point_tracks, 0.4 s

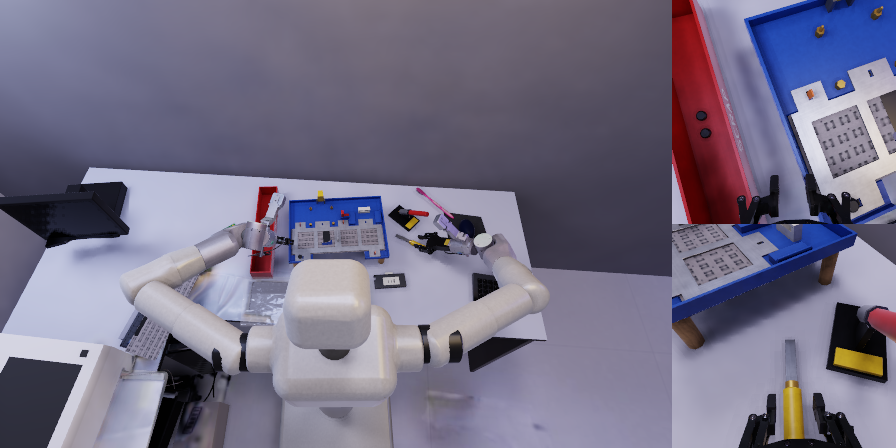R 323 69 1410, -72 -4 70, 48 -75 45, 35. L -192 58 1328, 19 8 98, 96 19 -20, 25. Camera 1288, 0 -51 -86
0: (449.2, 244.5, 1.326)
1: (417.4, 247.5, 1.398)
2: (422.9, 236.3, 1.423)
10: (270.9, 238.6, 1.211)
11: (288.8, 241.4, 1.324)
12: (277.1, 238.9, 1.333)

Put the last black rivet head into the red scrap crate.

0: (449.2, 244.4, 1.326)
1: (417.4, 247.6, 1.398)
2: (422.9, 236.2, 1.423)
10: (292.0, 253.6, 1.183)
11: (304.9, 255.2, 1.301)
12: (291.6, 253.4, 1.304)
